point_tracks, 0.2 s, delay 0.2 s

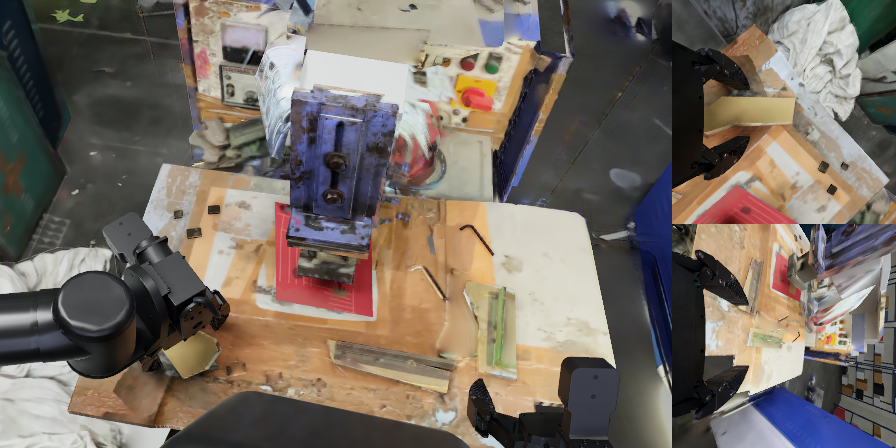R 239 208 811, -2 -27 96, 100 3 3, 105. L -220 173 911, -14 46 88, 76 -52 39, 86. Camera 855, 6 -61 -79
0: (552.3, 439.2, 0.695)
1: (471.9, 382.4, 0.809)
2: (567.3, 385.0, 0.813)
10: (178.4, 315.0, 0.806)
11: (215.6, 321.2, 0.932)
12: (153.3, 364.3, 0.890)

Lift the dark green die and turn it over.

10: (177.3, 314.8, 0.809)
11: (201.0, 330.2, 0.926)
12: (166.7, 354.0, 0.903)
